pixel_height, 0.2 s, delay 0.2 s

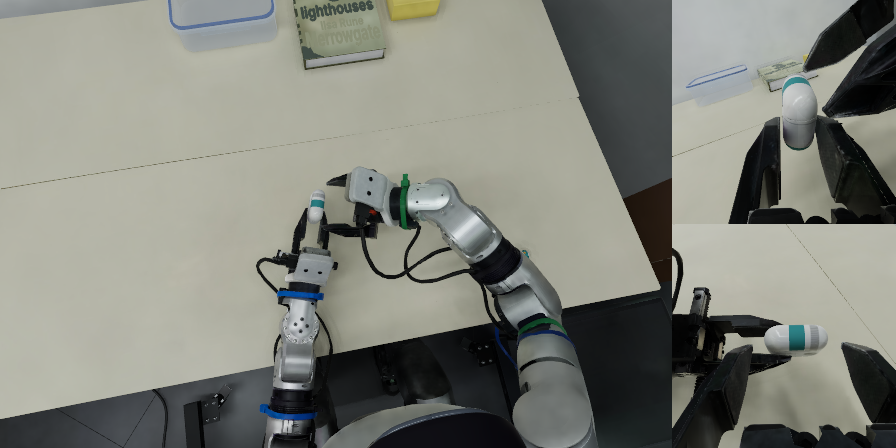R -6 643 206, -87 47 12, 13 -1 99, 64. L -32 670 196, 12 -1 99, 97 23 -11, 21. Camera 762, 1 96 27, 100 -1 0

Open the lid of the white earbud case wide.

R323204121503497517501 L318218093499500489479
